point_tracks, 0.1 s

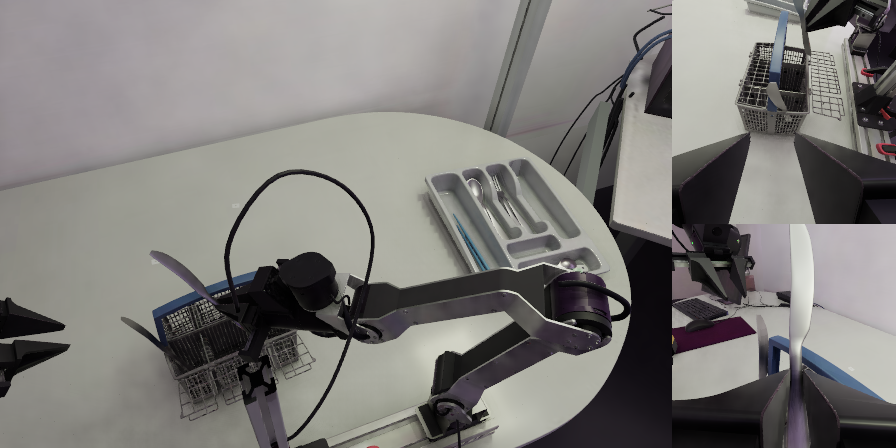R -173 124 740, -92 1 40, 26 -75 61, 11. L -395 162 684, 62 17 77, 53 63 -57, 39. Camera 867, 0 -66 -75
0: (292.1, 309.1, 0.691)
1: (219.2, 313.5, 0.730)
2: (227.3, 296.1, 0.749)
10: (-46.5, 339.0, 0.592)
11: (61.6, 354.4, 0.667)
12: (53.3, 322.4, 0.700)

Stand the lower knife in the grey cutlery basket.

0: (267.9, 319.6, 0.689)
1: (195.1, 319.4, 0.725)
2: (200.4, 307.8, 0.737)
10: (-46.2, 339.0, 0.592)
11: (61.9, 354.8, 0.667)
12: (53.4, 322.1, 0.701)
